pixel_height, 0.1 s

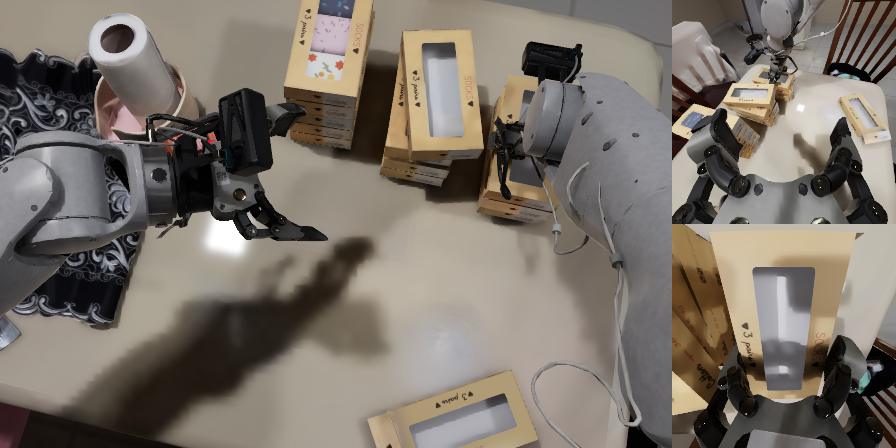R 274 797 312, 11 95 28, 98 -5 -21, 109. L -19 596 205, 94 30 18, 17 8 -98, 120. Camera 884, 0 97 25, 100 0 0

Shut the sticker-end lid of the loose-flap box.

R531149087500500500498 L318175288500500500501
